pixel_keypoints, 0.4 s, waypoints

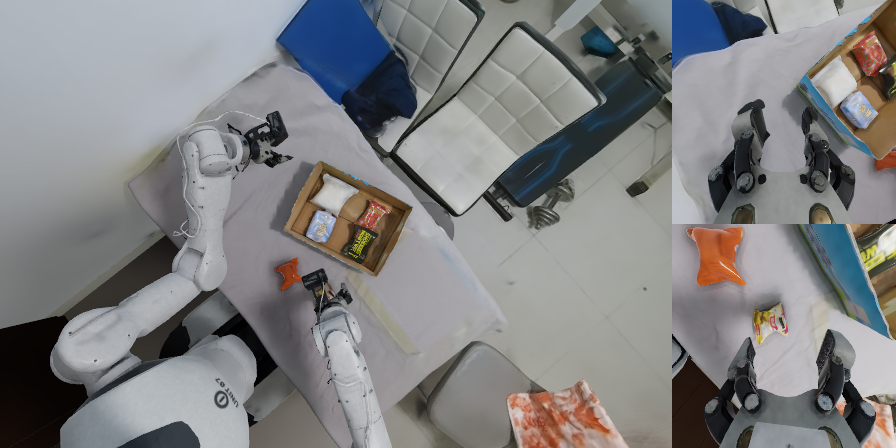R -13 222 1012, -7 -18 98, 91 -41 -1, 89. L -153 -223 972, 65 -18 74, 38 92 -11, 47. Camera 1146, -1 -8 -100

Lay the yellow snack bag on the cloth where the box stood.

R493633511474624509507597511 L414385500453402499444367499
